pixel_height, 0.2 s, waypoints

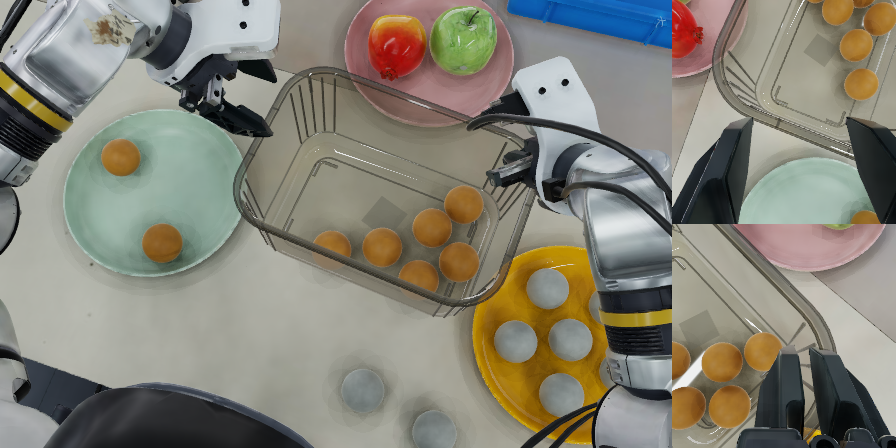R 165 577 290, -23 81 54, 92 1 38, 7. L -60 537 328, 61 79 -2, -3 0 -100, 51. Camera 695, 0 93 37, 100 0 0

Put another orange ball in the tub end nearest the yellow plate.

R515161119500500500493 L238098155500499502501
